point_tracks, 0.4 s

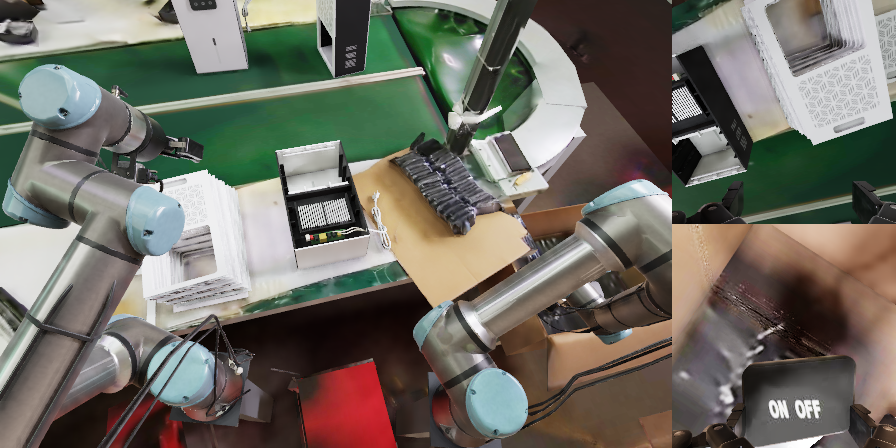R 717 245 1285, -1 50 87, -69 -63 35, 83. L -320 -138 753, 4 4 100, -99 -10 4, 88. Camera 1000, 1 -50 -87
0: (565.2, 283.1, 1.181)
1: (559.7, 306.6, 1.267)
2: (533.0, 285.5, 1.303)
10: (143.1, 139.1, 0.633)
11: (149.8, 152.8, 0.755)
12: (202.3, 157.6, 0.751)

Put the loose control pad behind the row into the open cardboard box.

0: (558.5, 296.7, 1.198)
1: (548.4, 314.8, 1.290)
2: (532.3, 301.9, 1.313)
